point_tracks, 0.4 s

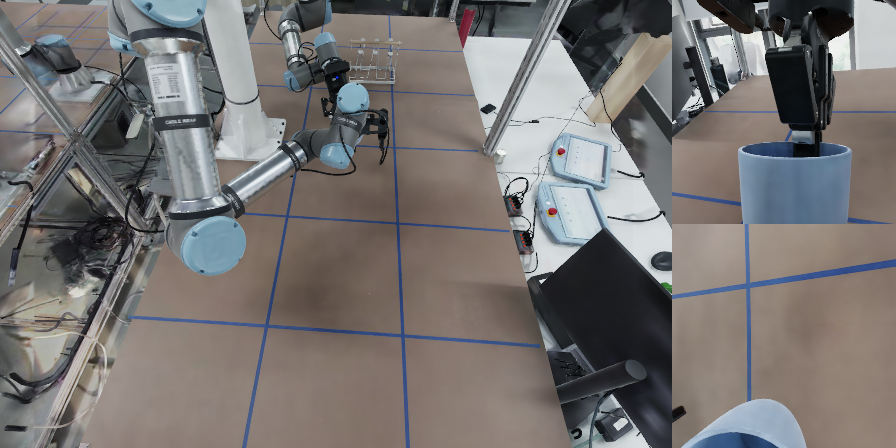R 53 -275 1127, 4 7 100, -7 100 -7, 4. L 45 -346 1176, 28 95 -13, -96 28 -1, 87. Camera 1006, 1 -58 -81
0: (352.7, 126.6, 1.008)
1: (352.6, 135.8, 1.128)
2: (352.1, 143.1, 1.127)
10: (339.2, 90.2, 1.192)
11: (334.0, 126.4, 1.176)
12: (364.2, 117.7, 1.177)

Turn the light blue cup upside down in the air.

0: (352.7, 126.6, 1.008)
1: (352.5, 136.4, 1.128)
2: (352.1, 142.5, 1.127)
10: (343.4, 102.4, 1.181)
11: (338.2, 139.1, 1.164)
12: (368.9, 130.2, 1.165)
